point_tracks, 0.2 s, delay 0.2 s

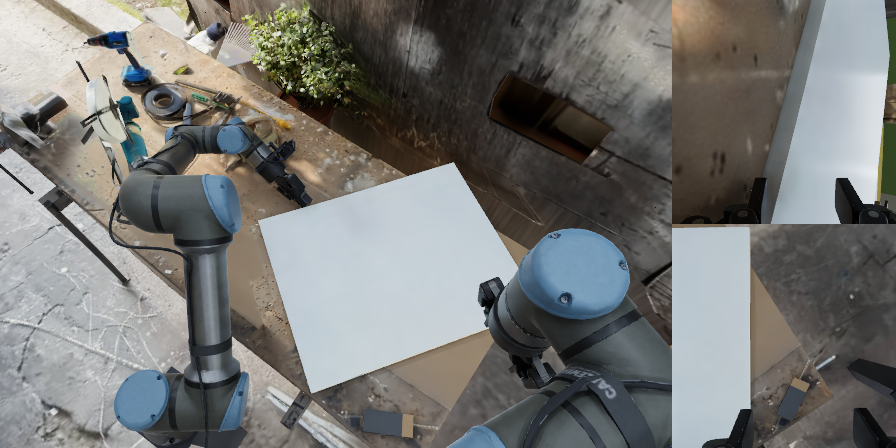R 241 172 643, 16 44 88, 34 82 -47, 65. L -92 -67 1379, 71 69 17, 37 -15 -92, 47. Camera 1200, 0 -50 -87
0: (521.2, 324.2, 0.537)
1: (489.6, 317.2, 0.663)
2: (520.3, 373.0, 0.624)
10: (277.2, 174.3, 1.358)
11: (309.2, 199.8, 1.348)
12: (302.5, 204.1, 1.409)

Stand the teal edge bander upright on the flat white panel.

0: (521.4, 324.4, 0.537)
1: (489.6, 317.2, 0.663)
2: (520.6, 373.4, 0.624)
10: (275.1, 173.5, 1.363)
11: (306.9, 198.9, 1.352)
12: (300.3, 203.3, 1.413)
